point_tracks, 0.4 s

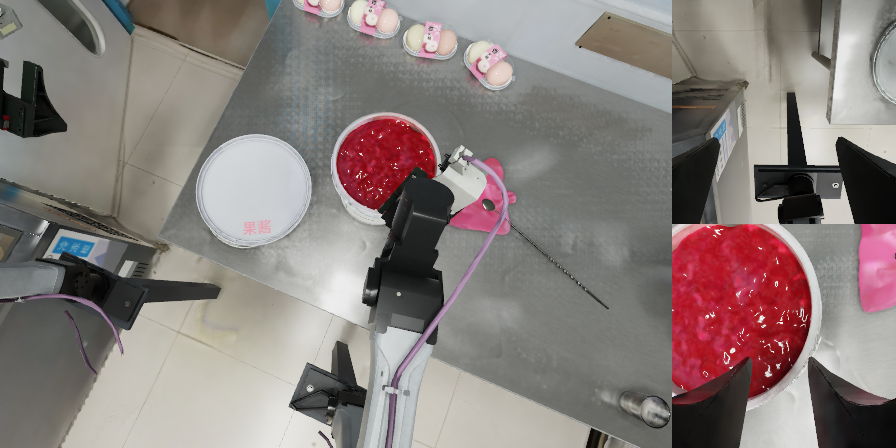R 131 -43 605, 34 -59 73, 82 57 8, 42. L -478 -177 560, 17 -26 95, 92 38 -6, 87. Camera 824, 0 -19 -98
0: (398.0, 243.1, 0.517)
1: (398.1, 188.7, 0.603)
2: (427.0, 209.3, 0.607)
10: (-58.7, 109.0, 0.446)
11: (64.2, 124.8, 0.556)
12: (5.8, 100.5, 0.563)

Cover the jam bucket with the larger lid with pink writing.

0: (362.7, 265.6, 0.522)
1: (374.1, 207.5, 0.604)
2: (408.0, 221.8, 0.590)
10: (-58.8, 109.0, 0.446)
11: (64.2, 124.8, 0.556)
12: (5.7, 100.4, 0.563)
